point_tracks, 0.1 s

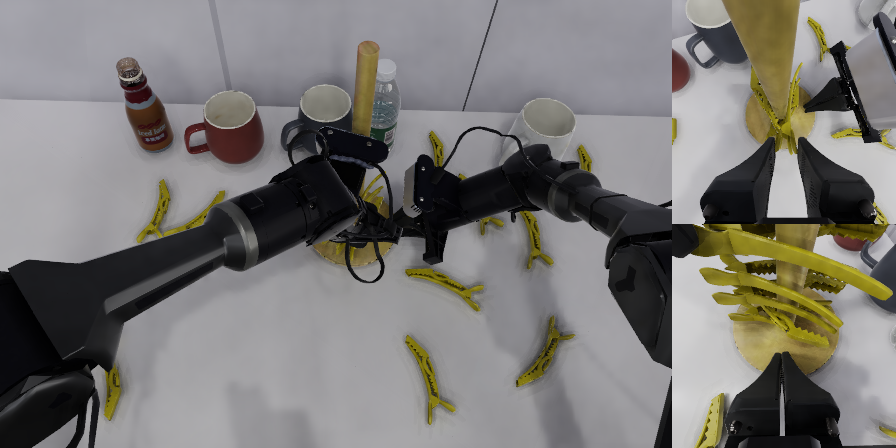R 82 6 790, -73 29 62, 9 -86 50, 0. L 16 -3 694, 15 8 99, 94 30 -16, 23. Camera 695, 2 -53 -85
0: (463.7, 202.4, 0.715)
1: (391.7, 233.7, 0.785)
2: (392.3, 221.9, 0.795)
10: (334.5, 212.1, 0.576)
11: (364.2, 226.6, 0.691)
12: (332.8, 216.5, 0.698)

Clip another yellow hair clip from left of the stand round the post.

0: (463.6, 209.7, 0.725)
1: (393.9, 241.7, 0.796)
2: (394.4, 230.1, 0.807)
10: (332.9, 211.7, 0.580)
11: (354.8, 224.4, 0.696)
12: (340.3, 219.8, 0.699)
